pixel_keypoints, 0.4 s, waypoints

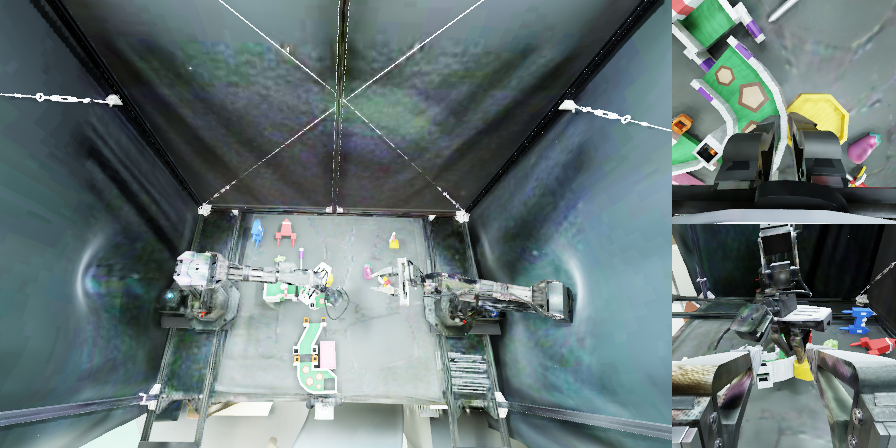R 124 193 986, -99 3 13, 3 -90 43, 31. L -67 228 1130, 11 30 95, 56 -81 19, 5. Camera 1226, 2 -45 -90

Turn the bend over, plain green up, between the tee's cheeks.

R572588509536603510535576515 L468586479485589472483594475
